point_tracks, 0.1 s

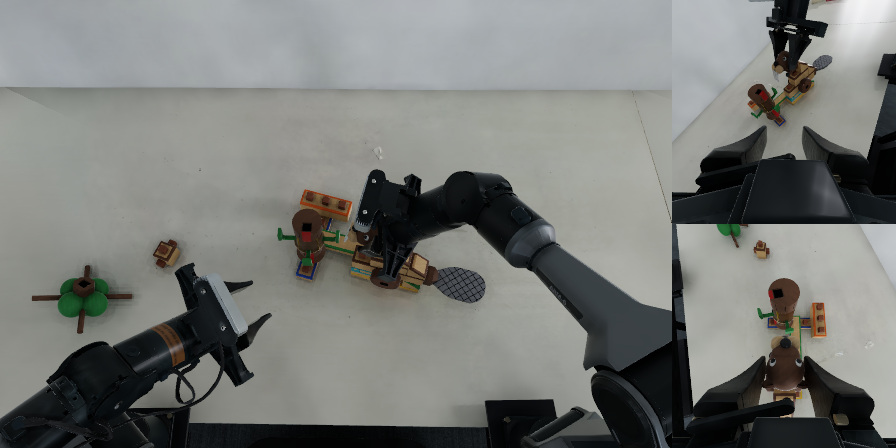R 57 18 736, -48 22 85, 30 -87 40, 46. L -115 110 657, 56 -23 80, 50 86 -10, 44. Camera 849, 0 -42 -91
0: (422.1, 217.4, 0.635)
1: (367.3, 254.7, 0.723)
2: (378.6, 217.4, 0.750)
10: (181.8, 340.2, 0.561)
11: (263.8, 323.8, 0.654)
12: (241.6, 283.1, 0.660)

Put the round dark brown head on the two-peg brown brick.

0: (421.7, 219.7, 0.639)
1: (371.5, 243.9, 0.737)
2: (374.7, 232.5, 0.744)
10: (203.8, 342.2, 0.573)
11: (281.7, 334.0, 0.664)
12: (263.6, 291.5, 0.673)
